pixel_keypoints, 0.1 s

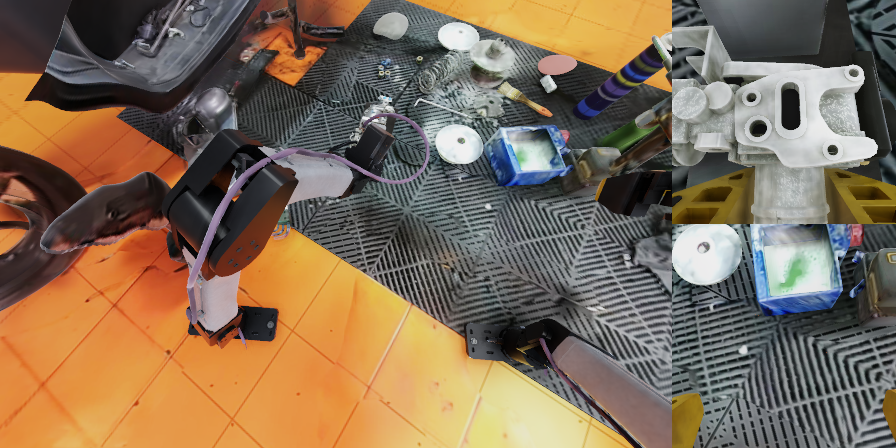R 485 -56 358, 4 -33 94, 100 3 -3, 93. L 87 -184 633, 24 -44 87, 95 29 -11, 32. Camera 574, -3 -30 -95

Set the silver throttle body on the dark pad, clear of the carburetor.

R896478500761447500837449500 L523418515532407517526404511
